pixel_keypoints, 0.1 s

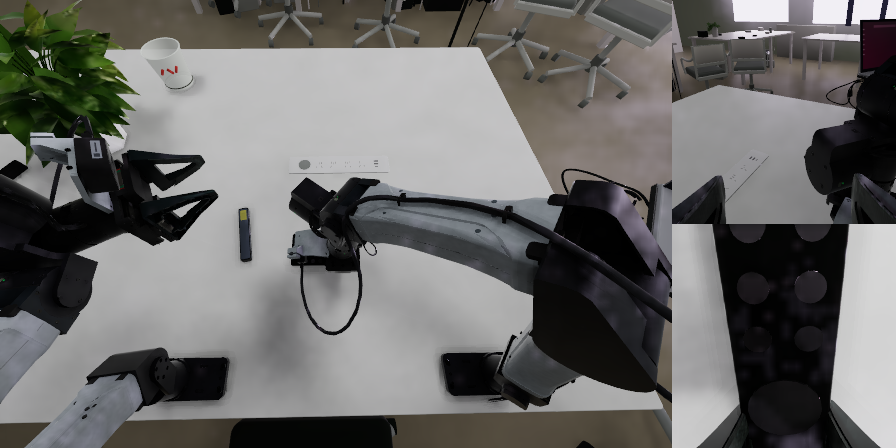R 8 75 560, -5 39 92, -2 -92 39, 35. L -187 -62 336, 87 -43 22, 49 78 -39, 64. Camera 567, 0 -44 -90

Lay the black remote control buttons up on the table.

R511530528509565529509552507 L270489500373469497355399502
